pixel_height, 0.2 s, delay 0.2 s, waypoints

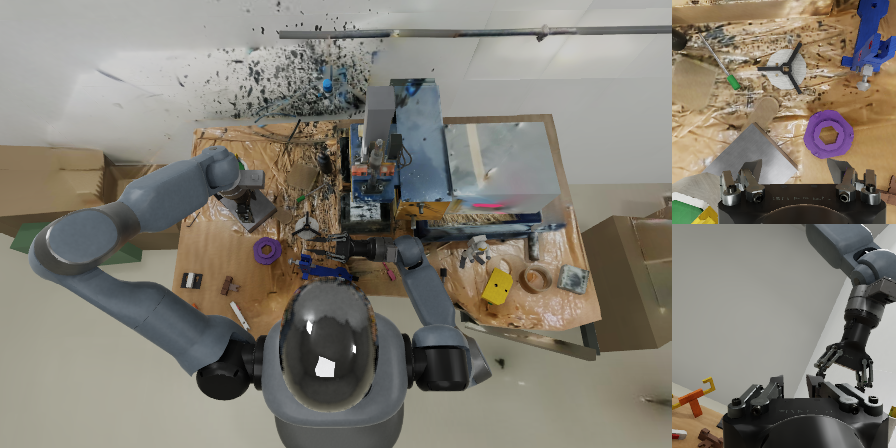R -92 1041 334, -99 -16 1, 8 -43 90, 25. L -265 1069 456, 6 100 6, 0 6 -100, 72. Camera 1283, -1 93 36, 100 1 0

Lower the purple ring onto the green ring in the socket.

R309245241500501500501 L256218192499494501501
